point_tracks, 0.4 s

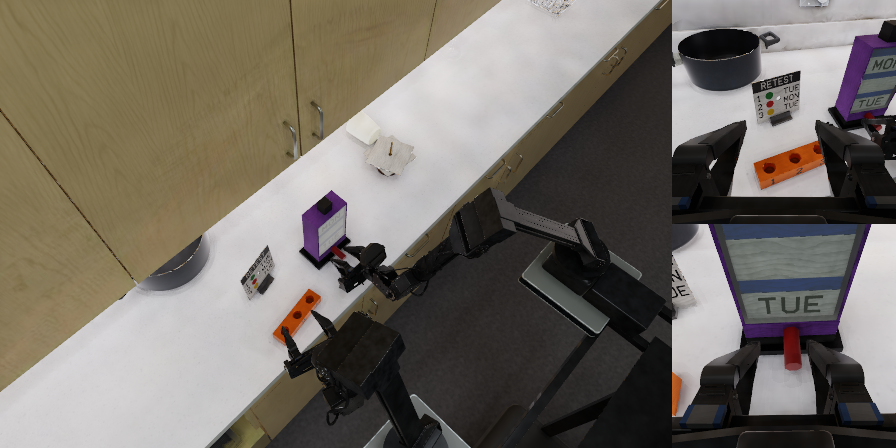R 10 83 1363, -66 -38 65, 71 -59 37, 42. L -80 215 1111, -51 -61 61, 86 -44 27, 65. Camera 1264, 1 -51 -86
0: (371.2, 275.0, 1.285)
1: (331.5, 262.3, 1.352)
2: (347.9, 248.0, 1.375)
10: (326.8, 365.5, 1.039)
11: (316.4, 313.0, 1.123)
12: (282.4, 332.2, 1.100)

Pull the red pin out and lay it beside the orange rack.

0: (370.1, 273.2, 1.302)
1: (331.4, 260.6, 1.370)
2: (347.7, 246.6, 1.392)
10: (326.8, 365.4, 1.038)
11: (316.4, 312.9, 1.122)
12: (282.3, 332.2, 1.100)
